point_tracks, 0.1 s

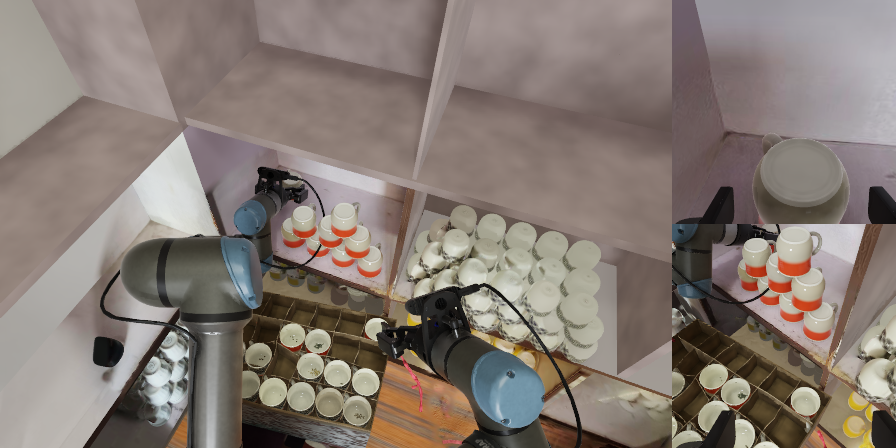R 131 178 790, -24 -8 97, 94 -27 21, 87. L -144 -122 1300, 23 -38 90, 96 21 -16, 87. Camera 1002, 0 -62 -78
0: (435.8, 341.3, 0.674)
1: (379.6, 328.1, 0.779)
2: (431.6, 310.0, 0.801)
10: (275.3, 196.6, 1.193)
11: (305.9, 187.7, 1.292)
12: (273.1, 180.9, 1.309)

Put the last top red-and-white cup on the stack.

0: (435.8, 341.3, 0.674)
1: (379.5, 328.0, 0.779)
2: (431.5, 310.0, 0.801)
10: (277.4, 195.3, 1.206)
11: (307.7, 186.6, 1.305)
12: (275.0, 179.9, 1.323)
